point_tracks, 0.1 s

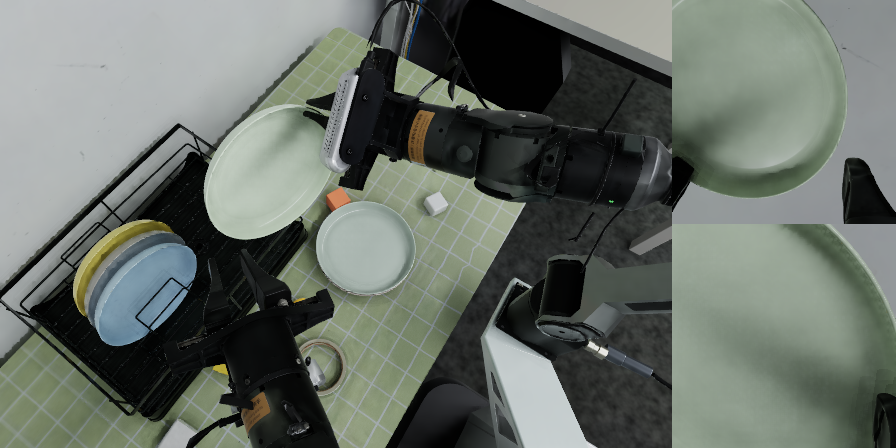R -23 -126 484, -78 -29 56, 25 -96 -15, 4. L -100 44 412, -43 -68 60, -90 25 -36, 22. Camera 773, 2 -41 -91
0: (408.7, 129.6, 0.417)
1: (313.2, 122.2, 0.486)
2: (318.5, 101.1, 0.483)
10: (274.9, 382.6, 0.341)
11: (209.8, 276.5, 0.405)
12: (253.4, 263.8, 0.420)

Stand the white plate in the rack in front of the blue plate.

0: (412.6, 127.9, 0.411)
1: (314.0, 117.7, 0.477)
2: (318.5, 99.7, 0.474)
10: (274.7, 382.6, 0.341)
11: (209.2, 276.6, 0.405)
12: (253.7, 263.6, 0.420)
